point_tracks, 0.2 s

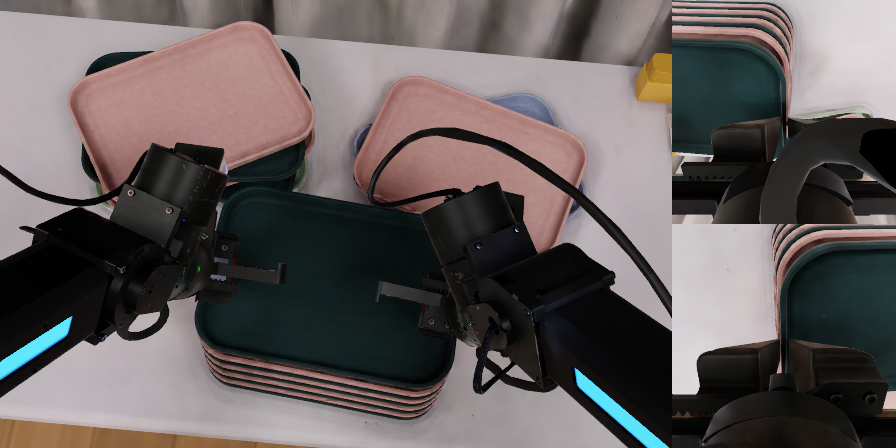R 110 79 825, -6 9 99, -98 -22 -3, 6. L -116 36 841, 14 2 99, -98 -14 14, 6. Camera 898, 3 -44 -90
0: (487.1, 311.9, 0.706)
1: (471.9, 314.8, 0.826)
2: (444.0, 308.6, 0.825)
10: (167.2, 266.7, 0.722)
11: (195.9, 261.4, 0.843)
12: (223.0, 265.5, 0.839)

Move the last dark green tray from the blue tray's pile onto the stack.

0: (486.5, 313.8, 0.716)
1: (467.8, 317.0, 0.835)
2: (446.5, 312.5, 0.835)
10: (169.7, 270.8, 0.730)
11: (200.1, 267.0, 0.850)
12: (220.8, 269.9, 0.847)
